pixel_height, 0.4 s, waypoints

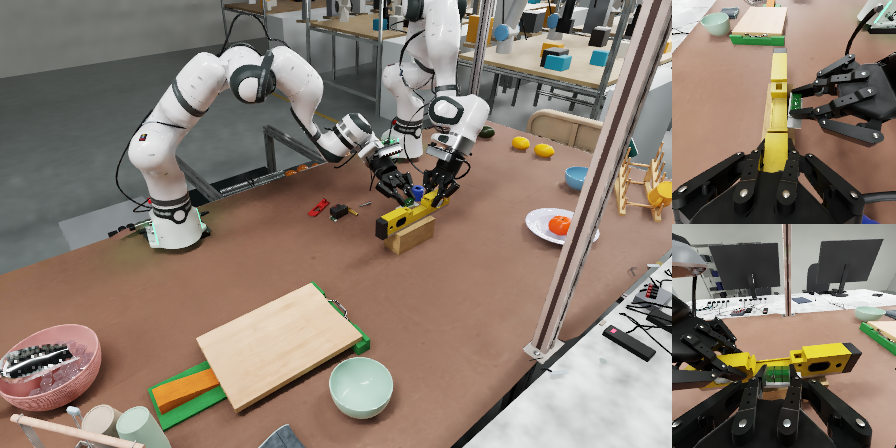R 218 722 1237, 49 45 -74, -84 2 -54, 38. L 297 739 1255, -44 82 -36, -62 1 78, 33. Camera 857, -1 55 84, 100 1 0

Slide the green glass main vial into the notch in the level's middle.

R411201130500500500462 L430202117500500500467
